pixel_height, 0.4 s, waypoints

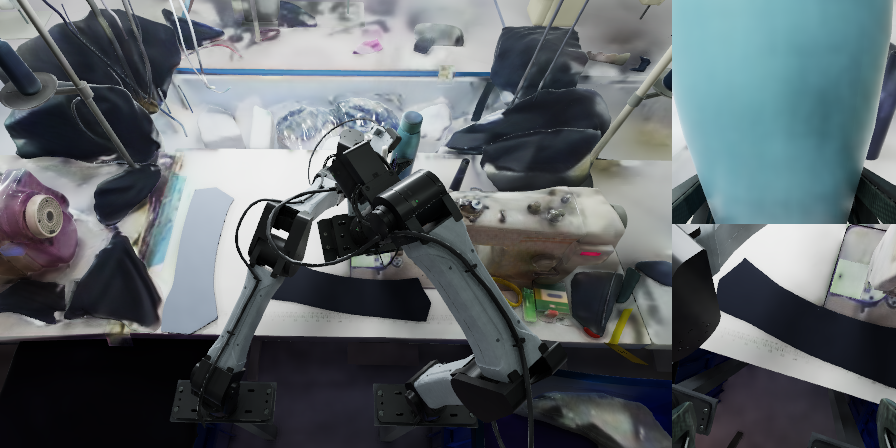R 30 602 338, -23 92 31, 95 15 27, 88. L 177 810 724, 87 19 46, 48 -3 -88, 62. Camera 915, 0 85 53, 100 0 0

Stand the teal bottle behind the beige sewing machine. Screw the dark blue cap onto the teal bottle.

R352243312500500500501 L403159096503506497460
